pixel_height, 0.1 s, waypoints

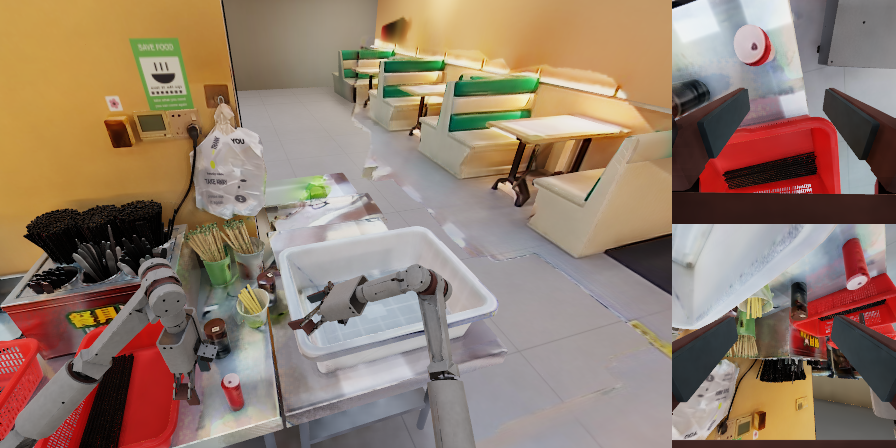R -80 583 512, -70 64 32, -41 0 -91, 78. L -285 660 382, 0 100 0, 4 0 -100, 65. Base. Head 0 34. Camera 817, 0 55 84, 100 -1 0

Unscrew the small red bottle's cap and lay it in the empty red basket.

R300312234501500499500 L200385156500498500501 B507493495
